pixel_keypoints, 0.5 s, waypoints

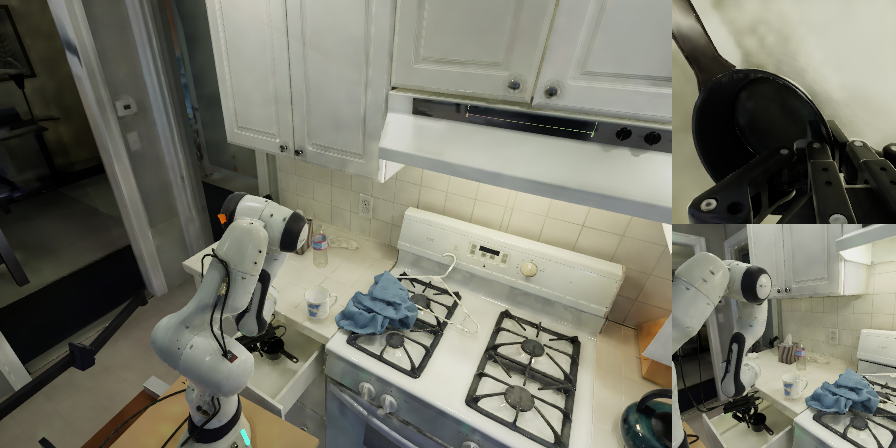R -274 478 1367, 19 83 53, -90 36 -24, 5. Camera 980, 0 -86 -52

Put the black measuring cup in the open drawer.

R417664509432692511421699508
